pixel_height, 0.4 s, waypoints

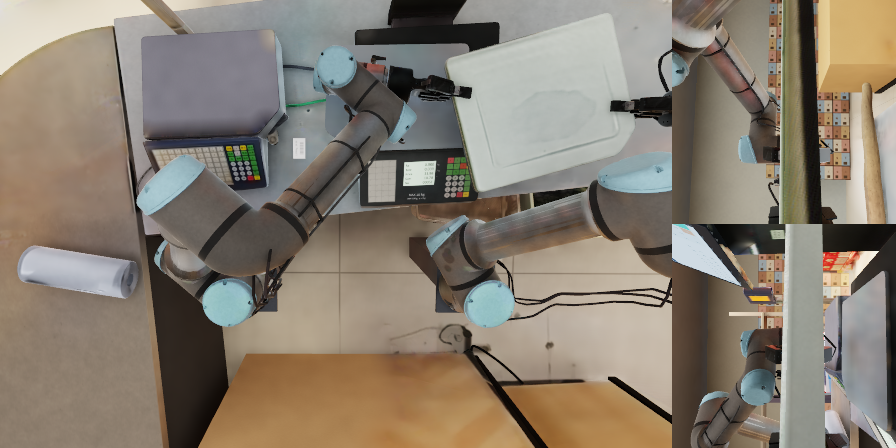R 569 977 167, -100 -1 3, -1 100 0, 25. L 256 981 197, 99 -5 -14, 5 100 -1, 20. Camera 1255, -2 100 -8, 100 2 0

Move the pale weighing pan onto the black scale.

R613108278500500503475 L464094274500500501541
